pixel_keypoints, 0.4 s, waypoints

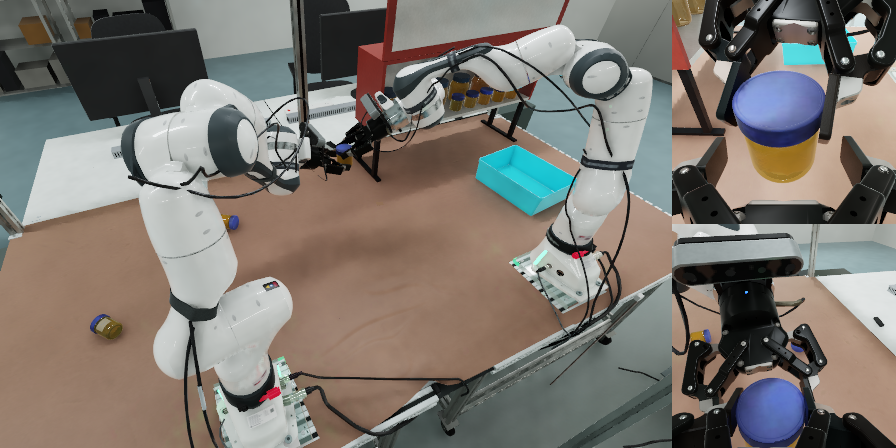R 18 -239 1151, -84 50 22, -21 -67 71, 56. L 26 -211 1175, 83 -2 56, 45 62 -64, 88. Camera 950, 1 -73 -69

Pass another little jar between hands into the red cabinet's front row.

R571343521539373549539365524 L450401480489426489476398486
